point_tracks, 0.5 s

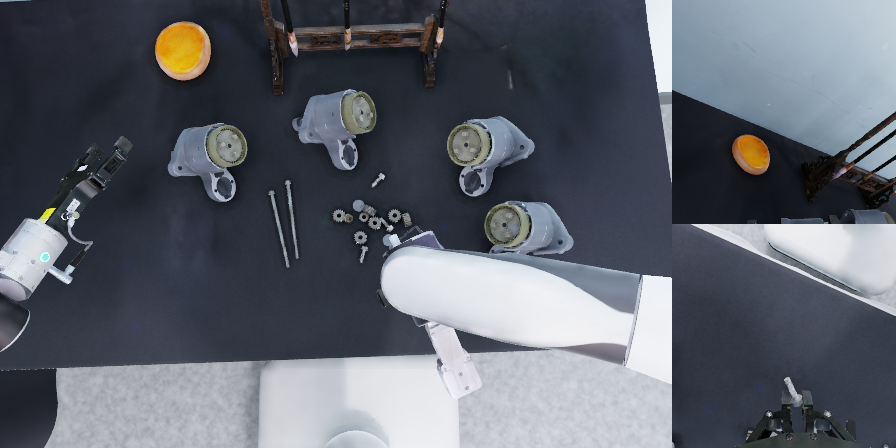R 103 96 804, 4 17 99, -90 43 -3, 10. L -315 -100 740, 36 -80 48, 77 -4 -63, 69. Camera 868, -4 -16 -99
0: (412.6, 283.4, 0.686)
1: (413.8, 283.6, 0.805)
2: (395.5, 292.4, 0.804)
10: (54.1, 221.4, 0.682)
11: (124.0, 147.6, 0.712)
12: (91.4, 155.4, 0.768)

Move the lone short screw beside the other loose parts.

0: (397.1, 252.5, 0.717)
1: (397.9, 258.8, 0.835)
2: (385.7, 263.1, 0.835)
10: (54.0, 221.3, 0.682)
11: (124.1, 147.6, 0.712)
12: (91.3, 155.4, 0.768)
